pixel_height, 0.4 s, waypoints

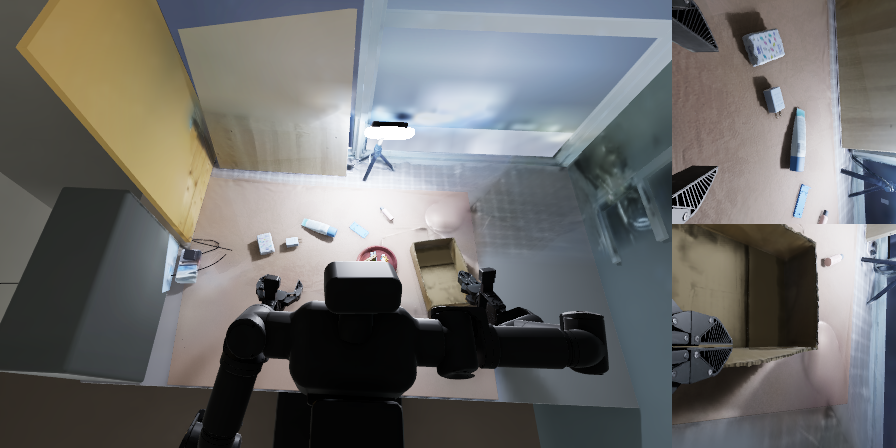R 498 1299 452, -10 65 75, 99 1 13, 4. L -168 1264 429, 15 57 81, 98 1 -18, 108. Camera 1366, 1 89 45, 100 -1 0

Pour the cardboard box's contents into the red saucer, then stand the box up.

R462276055500500500496
